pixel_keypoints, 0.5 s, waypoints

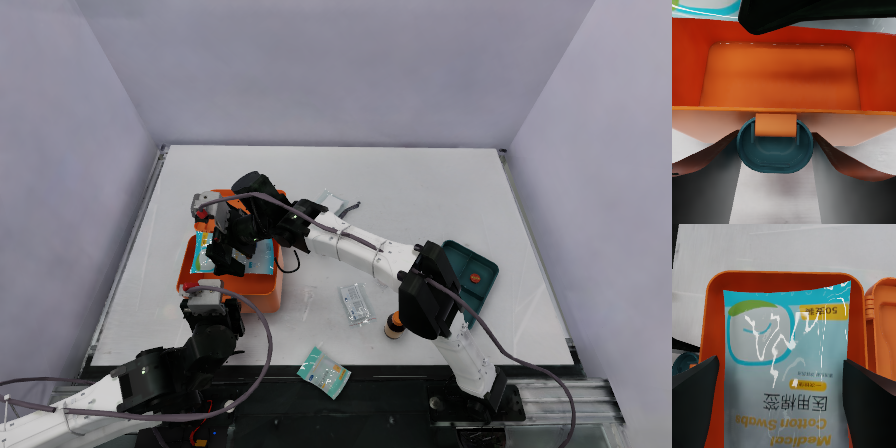R -249 59 751, -89 29 36, -3 -82 57, 82. L -240 176 760, -2 -60 80, 100 -2 1, 49. Camera 839, 2 -56 -83

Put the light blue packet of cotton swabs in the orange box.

R426546598388596618394542605 L376695500396622501384622501
